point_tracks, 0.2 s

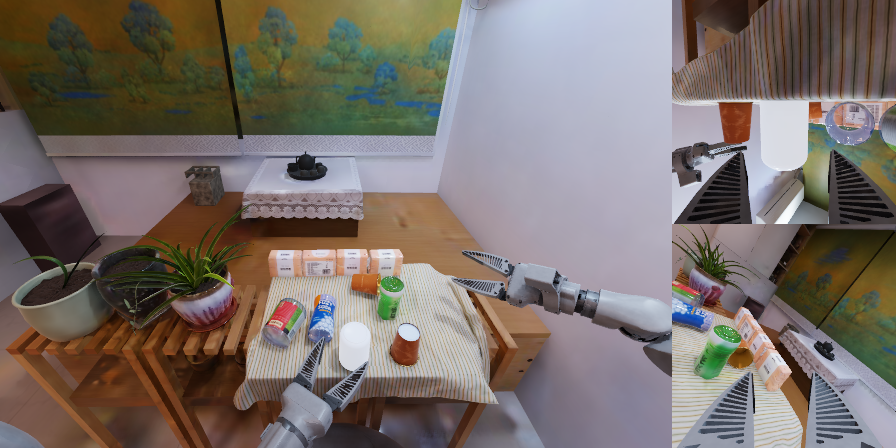R 345 118 739, -72 -19 66, 48 -83 28, 74. L 15 299 619, 53 -44 72, -85 -26 46, 104. Base. Camera 646, 1 -86 -51
0: (513.4, 281.9, 0.659)
1: (456.4, 282.5, 0.726)
2: (468.3, 252.5, 0.752)
10: (311.4, 403.2, 0.532)
11: (320.5, 342.3, 0.648)
12: (367.1, 368.7, 0.591)
base: (0.000, 0.000, 0.000)

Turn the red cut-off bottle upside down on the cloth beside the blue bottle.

0: (513.5, 282.0, 0.659)
1: (456.3, 282.7, 0.725)
2: (468.5, 252.3, 0.752)
10: (300.5, 392.9, 0.522)
11: (312.5, 337.5, 0.645)
12: (359.0, 364.3, 0.585)
